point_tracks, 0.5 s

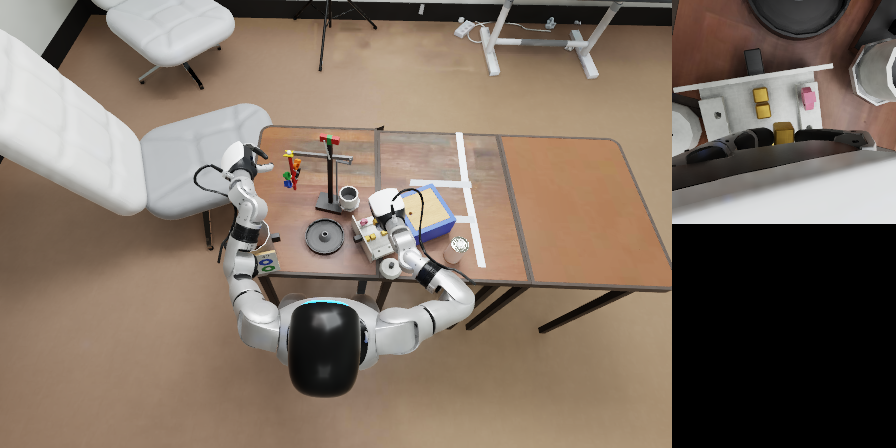R 124 -9 1127, -18 40 90, -24 -90 35, 17, tips -19 120 167, -20 147 171, -20 111 95, -39 113 88, -57 125 83. L -195 -180 1062, 62 -8 78, -55 -76 36, 20, tips 5 119 168, 5 151 171, 13 112 98, 34 115 95, 53 125 92. Camera 1067, 0 -49 -87
0: (388.9, 203.4, 1.019)
1: (378.4, 226.5, 1.120)
2: (375.0, 215.7, 1.133)
3: (-0.019, 0.120, 0.167)
4: (-0.020, 0.147, 0.171)
5: (-0.020, 0.111, 0.095)
6: (-0.039, 0.113, 0.088)
7: (-0.057, 0.125, 0.083)
10: (233.1, 158.9, 0.968)
11: (264.8, 156.4, 1.069)
12: (271.5, 166.0, 1.054)
13: (0.005, 0.119, 0.168)
14: (0.005, 0.151, 0.171)
15: (0.013, 0.112, 0.098)
16: (0.034, 0.115, 0.095)
17: (0.053, 0.125, 0.092)

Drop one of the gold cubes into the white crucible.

0: (391.3, 187.7, 1.023)
1: (367.8, 207.0, 1.117)
2: (367.7, 201.1, 1.125)
10: (233.1, 158.8, 0.968)
11: (264.4, 155.7, 1.070)
12: (272.0, 166.7, 1.054)
13: (0.005, 0.120, 0.168)
14: (0.005, 0.150, 0.170)
